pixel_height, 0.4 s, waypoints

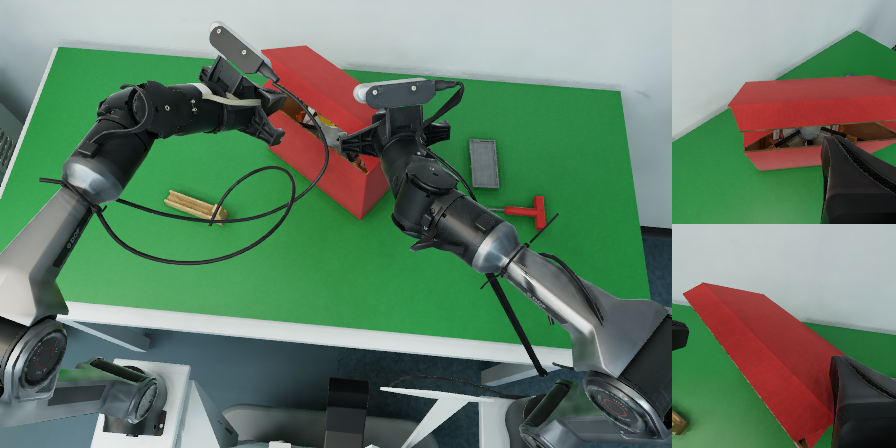R 71 600 411, -13 51 85, 99 0 15, 0. L -80 590 428, 57 62 55, 69 0 -72, 0. Camera 861, 0 93 38, 100 0 0

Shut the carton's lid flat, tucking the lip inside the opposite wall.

R373135235498499500500 L277100272500500500500
